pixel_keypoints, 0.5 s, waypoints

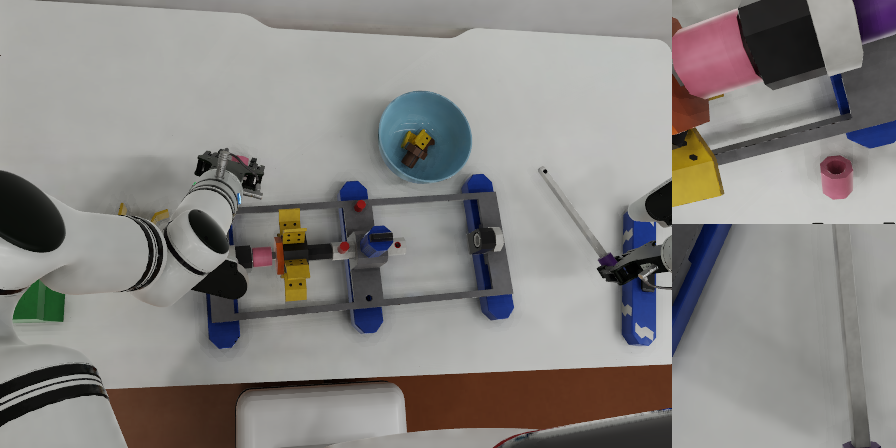R 437 67 928, -20 19 96, 83 -50 27, 22. L -142 -88 838, -1 -36 93, -96 -25 -11, 40. Camera 892, 17 -23 -96

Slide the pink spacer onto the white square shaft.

R841511491780542493783525487 L386446500378399500422418500
